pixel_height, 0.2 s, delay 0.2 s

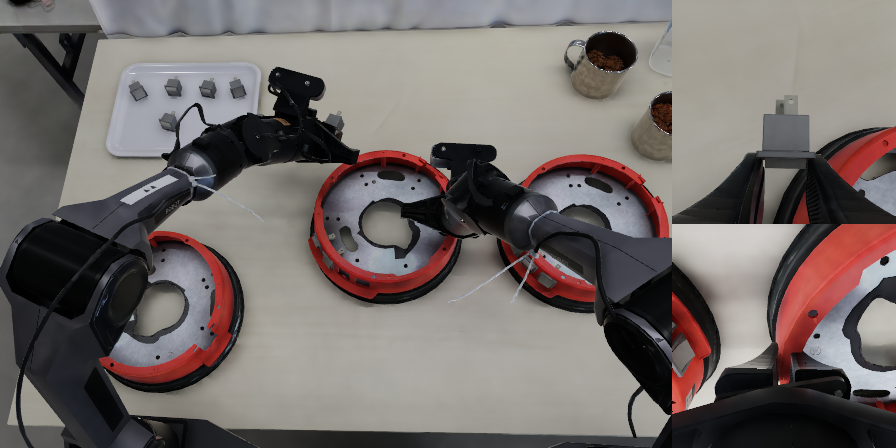R 125 790 331, 3 96 27, -99 0 11, 8. L -60 737 452, 41 76 51, 87 -14 -48, 23. Camera 853, -6 92 39, 100 7 0

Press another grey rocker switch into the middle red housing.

R456228053497499498492 L341152150517492492493
